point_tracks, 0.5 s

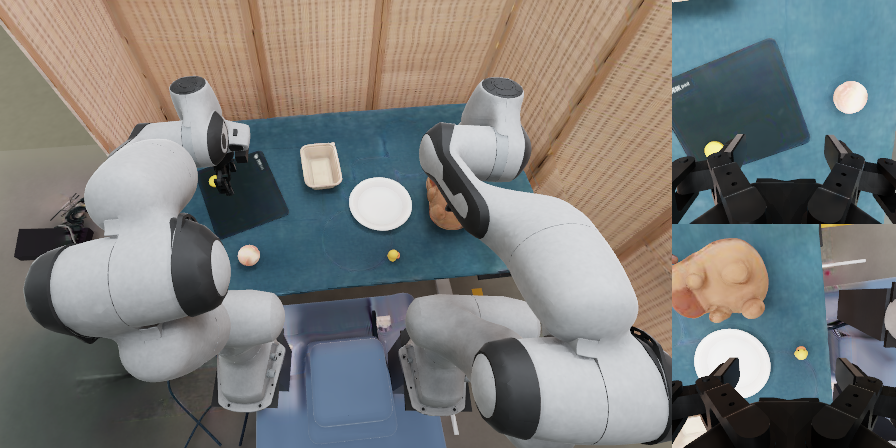R 277 -77 933, -2 48 88, -4 87 -48, 85. L -287 -119 1030, 1 47 88, 5 88 -47, 70. Camera 1086, 1 -48 -88
0: (463.5, 162.5, 0.828)
1: (445.8, 175.7, 0.959)
2: (450.2, 211.1, 0.908)
10: (218.0, 152.2, 0.924)
11: (229.3, 194.3, 1.009)
12: (231.9, 167.1, 1.051)

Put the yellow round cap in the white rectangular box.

10: (207.6, 145.1, 1.007)
11: (218.4, 185.1, 1.090)
12: (220.3, 160.6, 1.134)
